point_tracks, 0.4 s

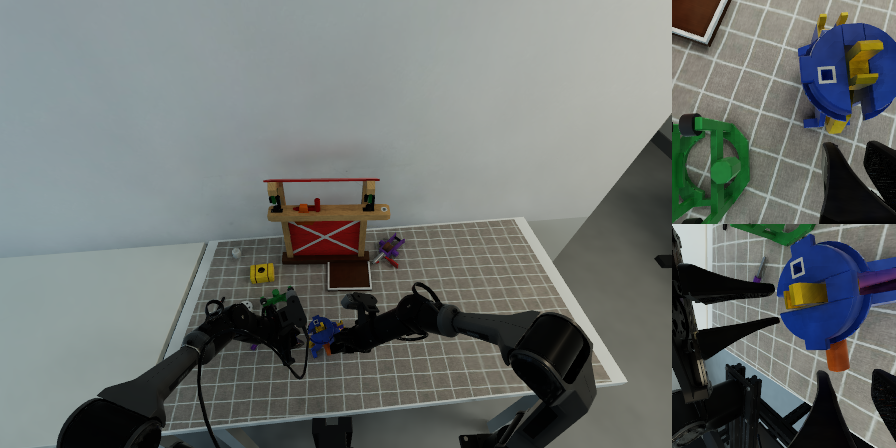R 9 290 805, -65 51 57, 74 22 64, 26. L -95 277 831, 45 42 79, 40 70 -60, 22. Camera 889, 0 -67 -75
0: (376.5, 330.5, 0.737)
1: (332.6, 347.5, 0.790)
2: (346.9, 347.3, 0.820)
10: (266.6, 329.6, 0.737)
11: (299.6, 346.3, 0.819)
12: (294.0, 330.9, 0.843)

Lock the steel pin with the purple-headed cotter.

0: (376.5, 330.6, 0.737)
1: (332.8, 347.6, 0.791)
2: (346.8, 347.4, 0.820)
10: (227.3, 341.8, 0.705)
11: (262.3, 351.8, 0.801)
12: (249.4, 339.0, 0.822)
